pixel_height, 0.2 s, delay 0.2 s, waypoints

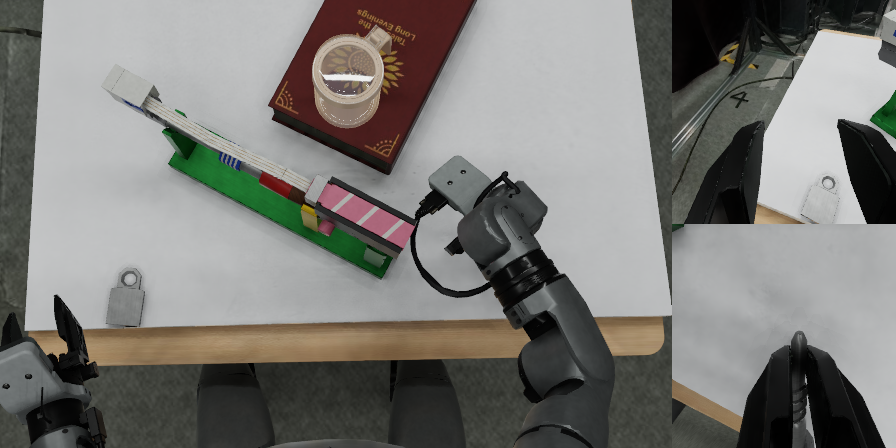R 174 918 155, -6 100 2, 74 3 67, 8. L -292 744 48, -36 35 86, 92 1 38, 42. Camera 952, 0 98 18, 100 0 0

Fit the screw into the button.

R480234023500500496492 L036315208501500500501
